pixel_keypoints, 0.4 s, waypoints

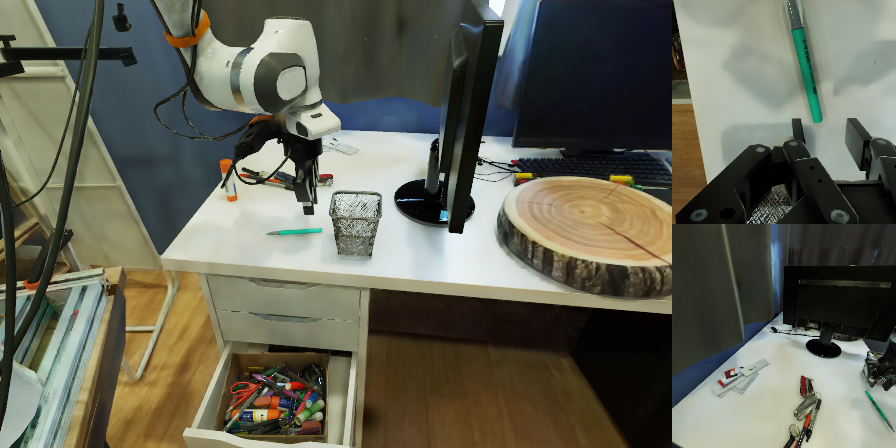R -53 -41 802, 8 83 55, 13 -56 82, 37. Camera 492, -1 -83 -56

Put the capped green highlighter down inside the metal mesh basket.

R471432544475516545479496536
